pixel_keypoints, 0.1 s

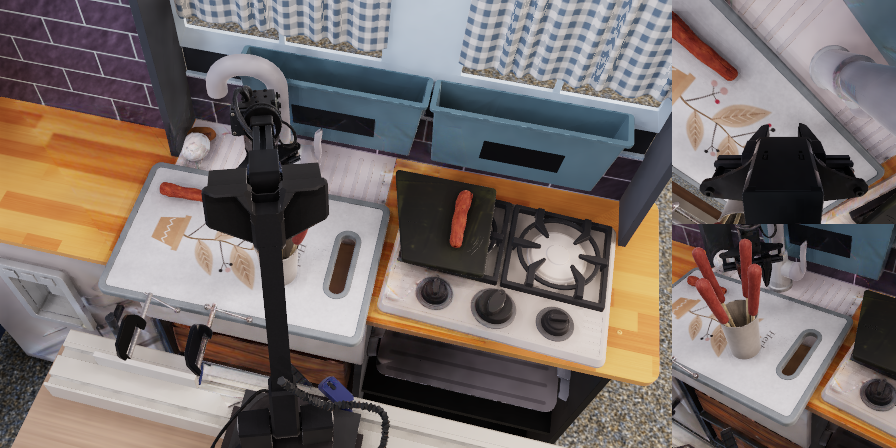R -93 -55 1015, -2 57 82, 85 -43 32, 32. Camera 878, 1 -55 -84

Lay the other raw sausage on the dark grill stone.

R402352505394454502426424507
